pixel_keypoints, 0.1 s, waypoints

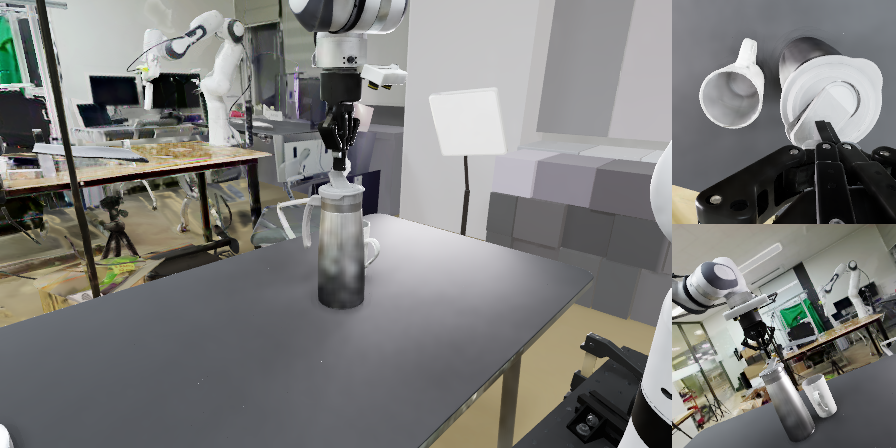R 7 -113 796, -1 94 33, -45 29 -84, 0. Camera 420, 0 -95 -32

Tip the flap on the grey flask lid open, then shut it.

R502324518505419516499423511
